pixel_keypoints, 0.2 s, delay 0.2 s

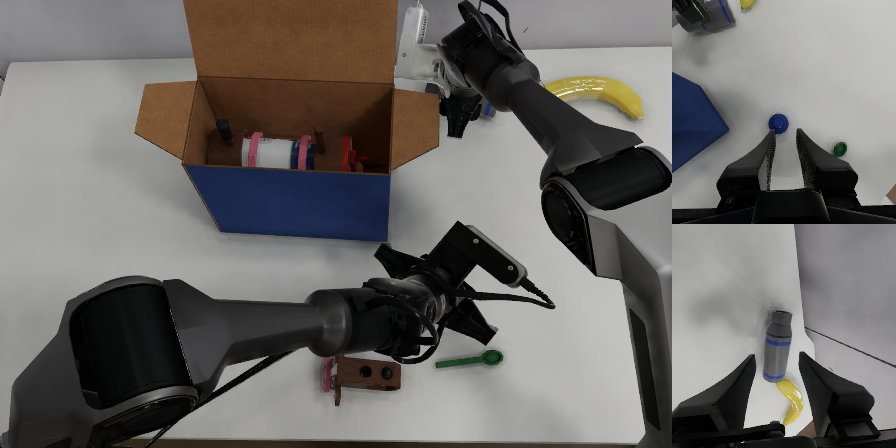R 183 -197 934, 15 -1 99, 19 -98 -4, 54. L 143 73 812, 39 -6 92, 75 60 -28, 27. Camera 851, -5 -40 -92

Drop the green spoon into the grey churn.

R631268498620335498631255498 L582636473620663473598609478
